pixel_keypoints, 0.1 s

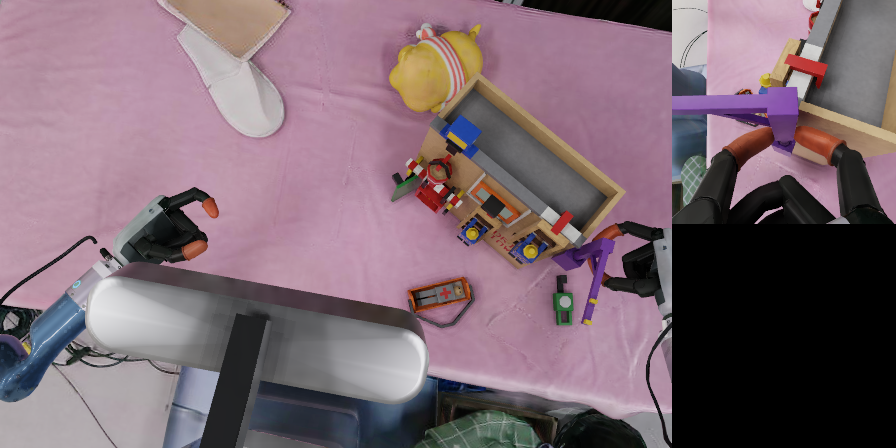R 346 39 833, -66 -10 74, 35 -92 19, 15, tips 28 106 109, 23 120 137, 4 69 73, -14 77 67, -32 79 67. L -170 7 812, 90 1 -43, 23 -86 46, 36, tips -17 92 121, -3 123 150, 7 71 81, 25 77 72, 45 80 77. Camera 1111, 0 -18 -98

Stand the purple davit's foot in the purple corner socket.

R846563507750554508754533504t500500500l500500500 L302506500379479501364538499t500500500i500500500r500500500
